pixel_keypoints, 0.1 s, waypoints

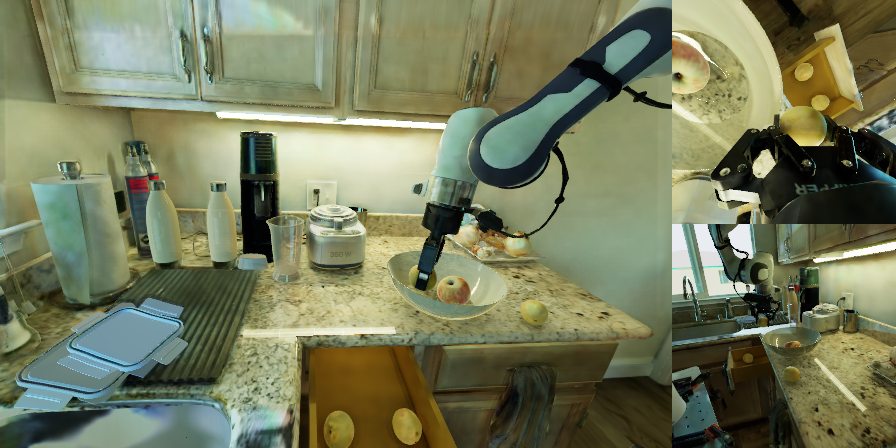R 186 121 583, -20 96 21, -44 11 -89, 58. Camera 439, 5 -95 -32

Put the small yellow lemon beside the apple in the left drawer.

R573552352567634340552641422
